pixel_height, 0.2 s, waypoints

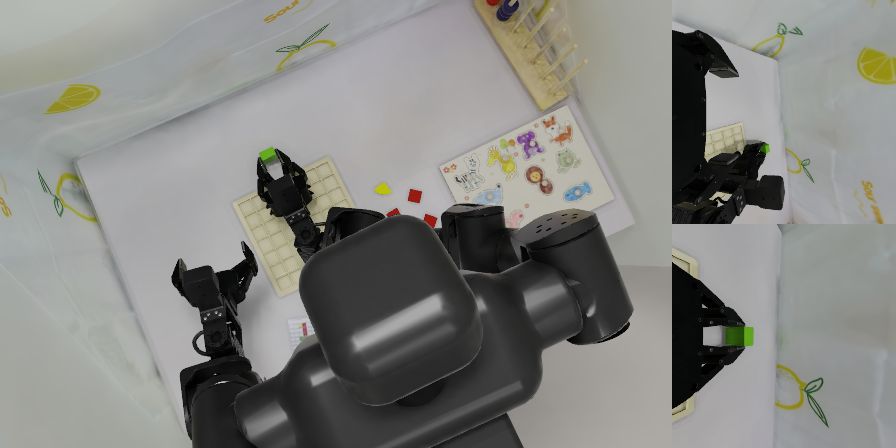R -129 1415 185, -40 46 79, 90 0 45, 30. L -220 1270 10, -20 59 78, 97 -2 26, 107. Camera 1453, 0 100 4, 100 0 0

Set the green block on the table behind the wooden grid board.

R271160038500500500491
